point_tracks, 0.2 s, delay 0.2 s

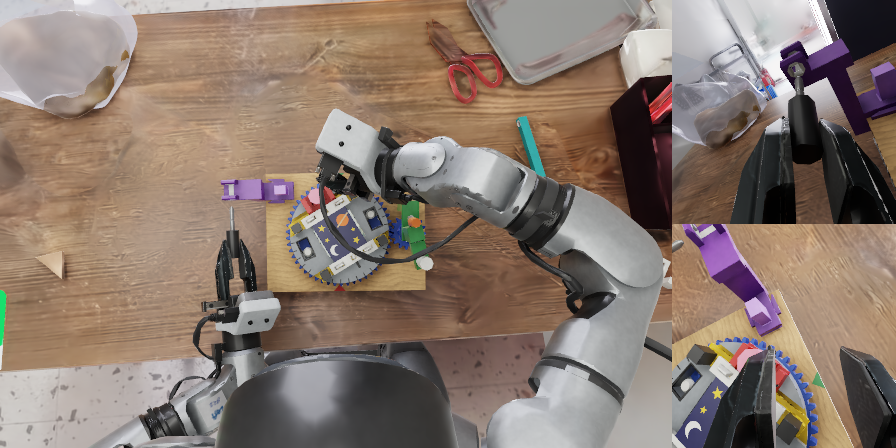R -8 -75 608, -66 -12 74, 38 -90 19, 34. L -136 32 625, -12 -98 14, 87 -4 49, 16. Camera 737, 0 -24 -97
0: (400.5, 169.5, 0.520)
1: (321.3, 184.7, 0.603)
2: (337.5, 147.6, 0.614)
10: (242.1, 340.3, 0.608)
11: (246.4, 247.3, 0.634)
12: (219.9, 249.1, 0.616)

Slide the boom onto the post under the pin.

0: (442.5, 169.8, 0.537)
1: (357.3, 172.0, 0.617)
2: (379.2, 141.4, 0.630)
10: (242.0, 340.3, 0.608)
11: (240.6, 247.7, 0.630)
12: (225.9, 248.6, 0.620)
